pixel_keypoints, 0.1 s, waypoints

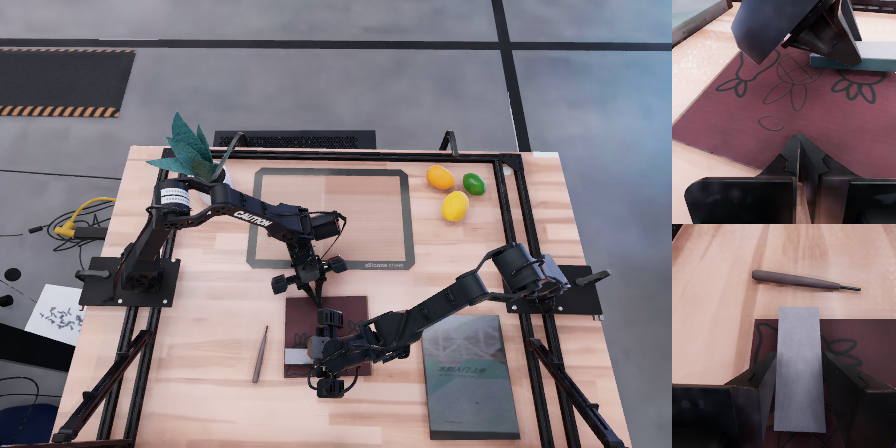R -63 294 936, -74 30 61, -1 -90 43, 33. L -43 188 1001, 29 94 16, -94 31 -12, 0. Camera 1001, 1 -43 -90

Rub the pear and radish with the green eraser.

R518688504478704511478691496 L466548505477619506485615506
